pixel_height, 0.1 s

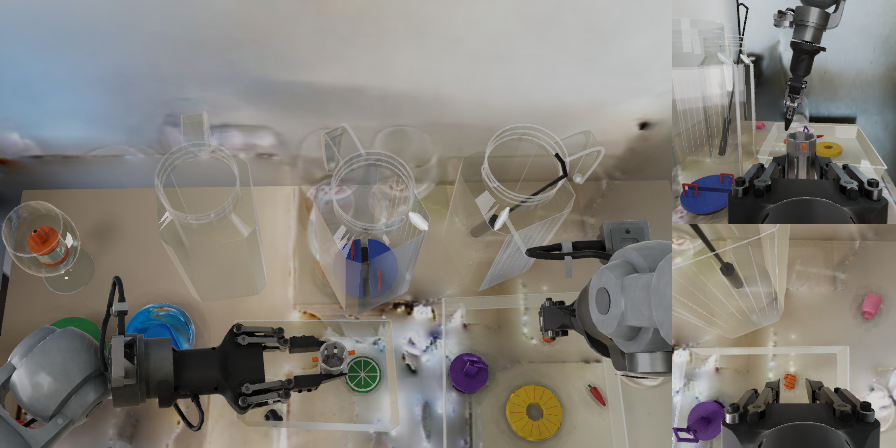R 262 909 270, 0 97 23, 100 -1 4, 31. L -1 863 213, 98 17 12, 12 0 -99, 31. Camera 962, 0 92 40, 100 0 0

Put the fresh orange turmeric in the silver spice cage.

R551333024502509501499 L335361099500500500487
